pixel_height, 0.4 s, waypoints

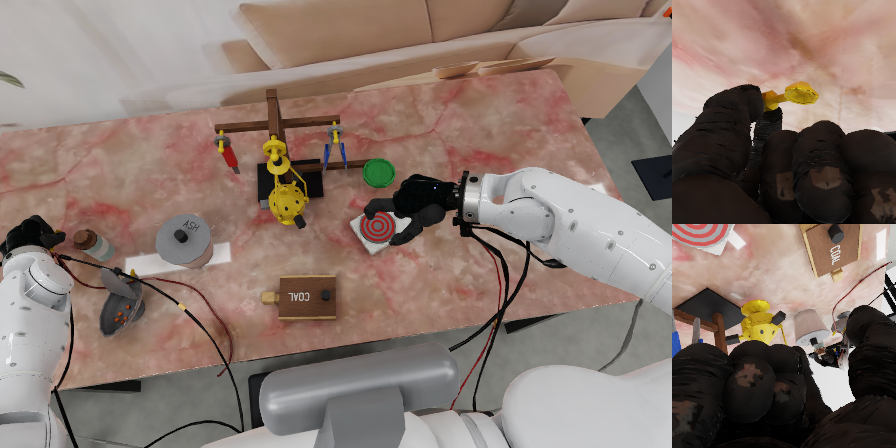R 92 684 301, -59 64 -49, 64 0 -77, 49, tips 0 -115 203, 1 -179 202, 8 -122 130, 21 -121 123, 31 -118 111. L -660 856 365, 20 71 68, -96 0 28, 8, tips 1 130 184, -4 156 186, -1 122 125, 9 123 120, 18 125 100. Camera 914, 0 91 41, 100 0 0

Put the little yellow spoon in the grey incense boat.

R386227229500500500502t500500500i500500500l500500500 L078283072497512500492t500500500r500500500l500500500
